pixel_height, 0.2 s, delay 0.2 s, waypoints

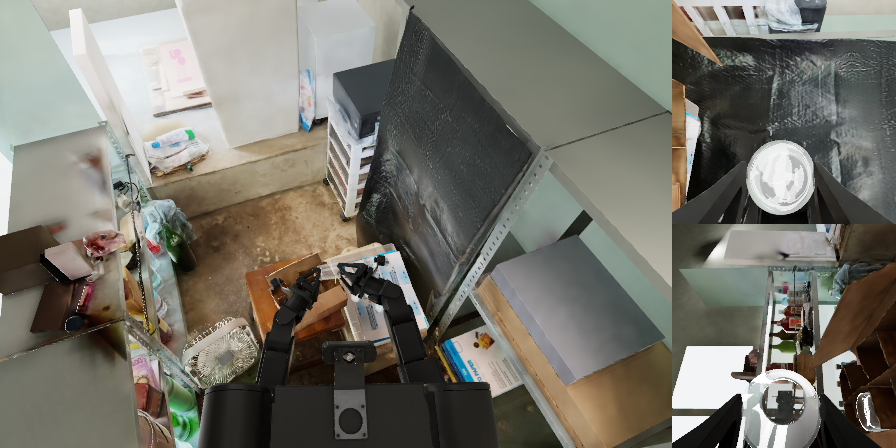R 33 1121 569, -87 0 50, 1 100 0, 49. L -38 1122 553, 51 0 86, 1 -100 0, 42. Camera 1289, 1 84 55, 100 -2 0

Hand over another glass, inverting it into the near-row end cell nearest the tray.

R341270169501500499519 L317275168500500501490
